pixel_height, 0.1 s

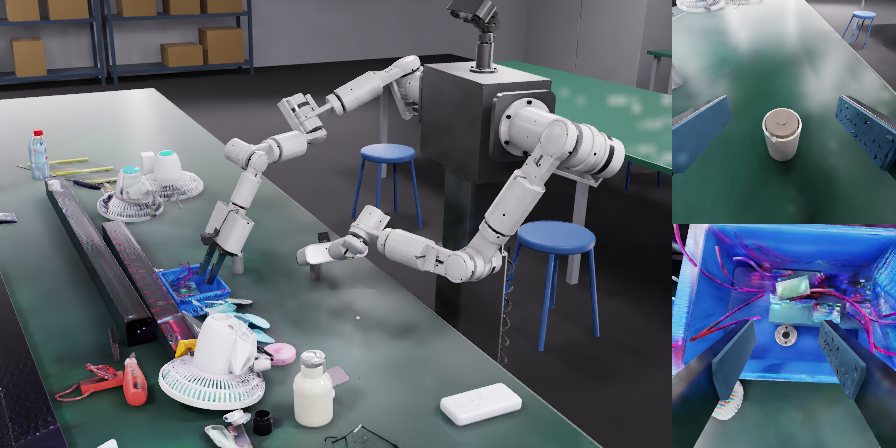R -329 813 1846, -43 88 -22, -49 -2 87, 50. L -54 818 1975, -31 45 84, 94 -1 35, 85. Camera 880, 0 34 94, 100 0 0

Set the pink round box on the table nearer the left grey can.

R206270082500500500501 L316253075500501501508
